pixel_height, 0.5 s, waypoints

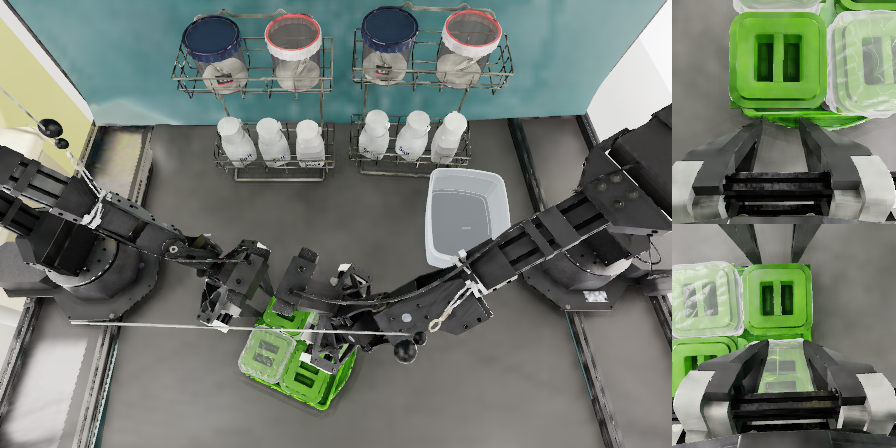R -39 601 138, -49 85 22, 39 -1 92, 29. L -134 650 171, 53 82 -22, -39 0 -92, 33. Camera 701, -1 89 45, 100 1 0

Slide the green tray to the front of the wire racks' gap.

R322318109499500502499 L259299058501499499499
